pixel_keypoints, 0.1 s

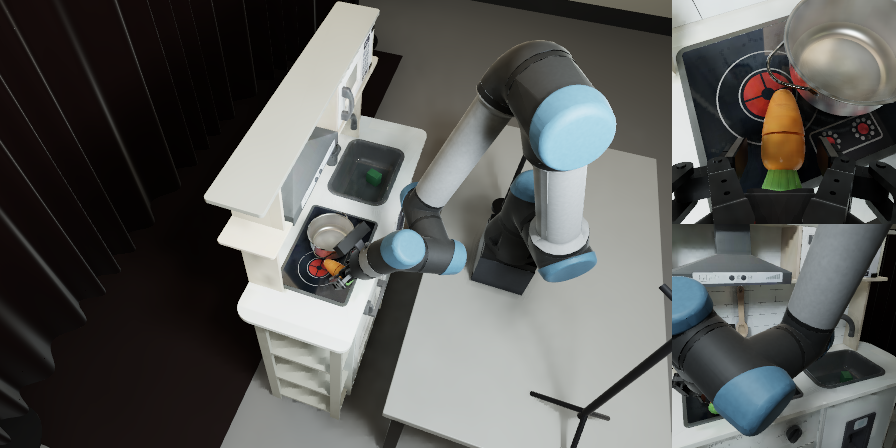R 18 117 1226, -41 25 88, 65 -60 47, 56. Camera 1077, 1 -61 -79

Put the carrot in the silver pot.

R529559503497585504515559502
